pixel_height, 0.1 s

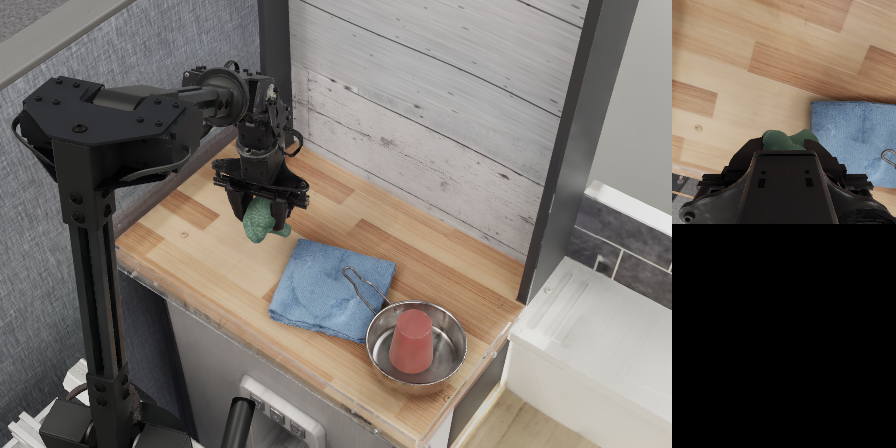R -74 705 635, 0 100 2, 95 0 -33, 31. Camera 771, 0 75 66, 100 0 0

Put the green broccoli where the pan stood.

R295210063499514501469
